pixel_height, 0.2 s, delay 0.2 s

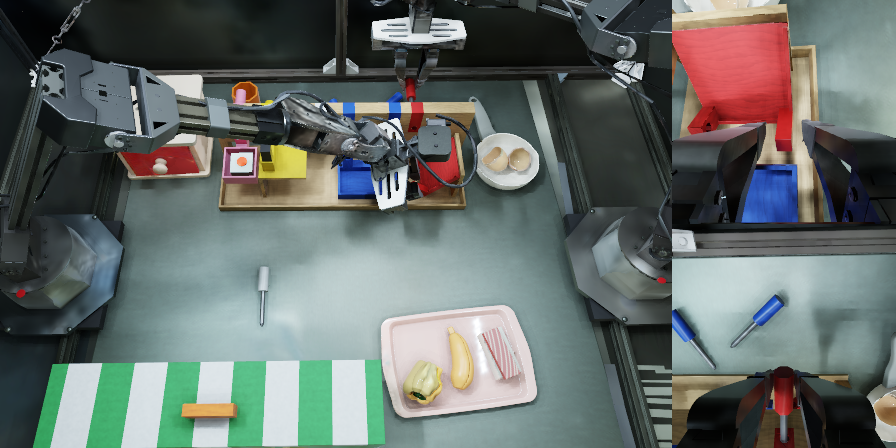R 137 673 613, -1 99 -11, 100 1 0, 16. L 144 731 439, 61 79 9, 1 10 -99, 28. Camera 770, 0 90 44, 100 -1 0

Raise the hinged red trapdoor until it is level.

R410085097500500500484 L416185038500500501488
